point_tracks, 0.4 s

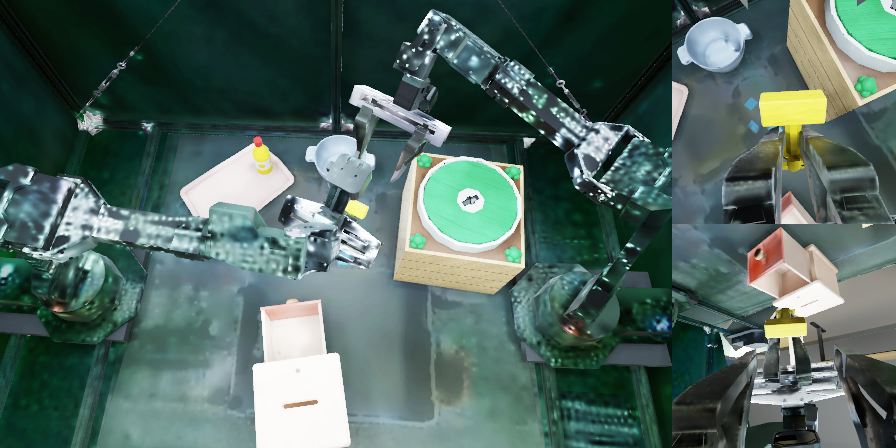R 64 -90 708, -34 81 47, 85 48 -21, 59. L 16 -2 733, 33 -20 92, 87 45 -21, 10. Camera 927, 1 -41 -91
0: (410.2, 91.4, 0.651)
1: (355.6, 154.1, 0.716)
2: (400.6, 177.4, 0.699)
10: (319.0, 240.2, 0.622)
11: (354.5, 227.0, 0.730)
12: (338.1, 218.5, 0.736)

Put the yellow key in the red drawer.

0: (409.1, 90.2, 0.655)
1: (354.8, 152.5, 0.721)
2: (399.6, 176.1, 0.702)
10: (308.7, 264.1, 0.627)
11: (333.2, 257.0, 0.743)
12: (321.5, 253.7, 0.746)
